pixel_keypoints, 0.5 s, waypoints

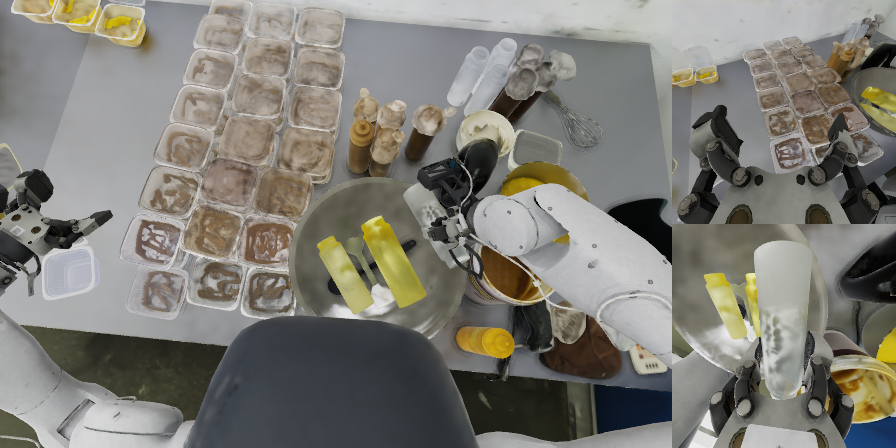R 205 7 720, -25 5 97, 90 -35 25, 57. L -427 -54 599, 47 -72 51, 87 47 -14, 121. Camera 907, 0 -26 -97

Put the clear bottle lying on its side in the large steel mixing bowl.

R613526659575531639588522626
